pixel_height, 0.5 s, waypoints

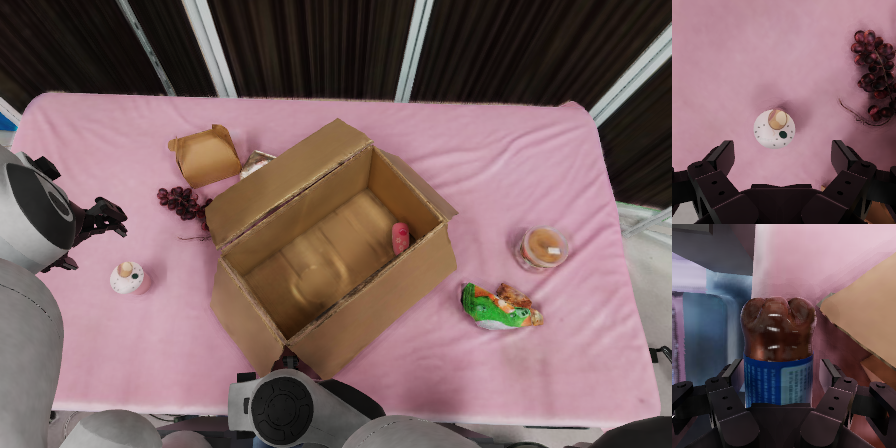R -72 826 -25, -5 100 1, -7 -1 100, 68. L -404 679 215, 0 100 -1, 77 0 64, 85. Camera 855, 1 93 36, 100 -1 0

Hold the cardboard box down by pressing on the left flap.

R294397031500500500500 L097248176500500500499
